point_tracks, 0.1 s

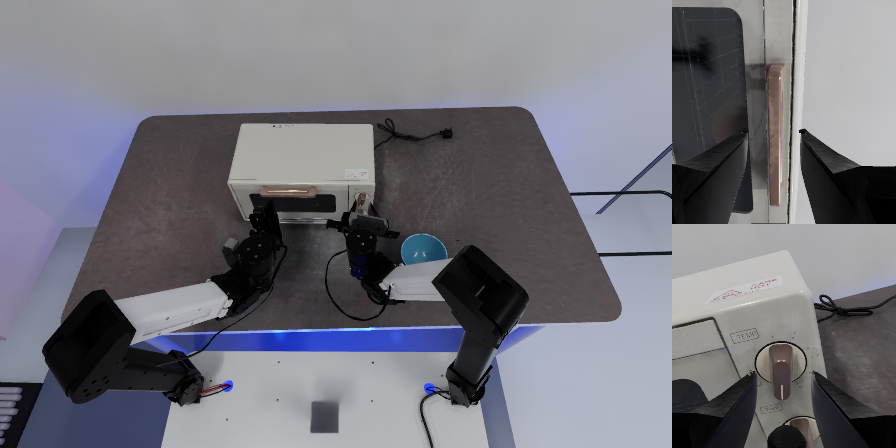R 65 -45 869, 3 -78 63, 97 18 17, 35. L -149 -33 820, 4 -78 63, 0 -63 -78, 33. Camera 865, -2 -54 -84
0: (363.1, 245.4, 0.794)
1: (351.7, 203.7, 0.865)
2: (373.0, 207.8, 0.874)
10: (263.3, 252.5, 0.745)
11: (270.5, 202.2, 0.800)
12: (273.8, 217.2, 0.841)

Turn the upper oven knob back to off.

0: (363.0, 242.3, 0.798)
1: (351.4, 200.9, 0.869)
2: (372.9, 205.1, 0.878)
10: (263.3, 252.5, 0.745)
11: (270.4, 202.0, 0.799)
12: (273.8, 217.4, 0.842)
